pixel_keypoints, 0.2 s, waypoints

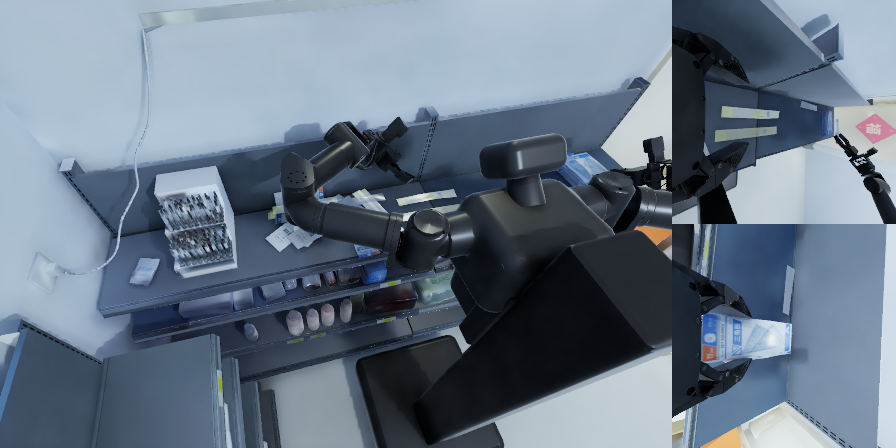R 1005 -184 1291, -19 -15 97, 96 -25 15, 76. L 257 -190 1211, 72 22 66, 28 77 -57, 103. Camera 1027, 0 -60 -80

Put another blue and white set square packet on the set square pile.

R796428500754431501773424499 L517423507546456514529419515
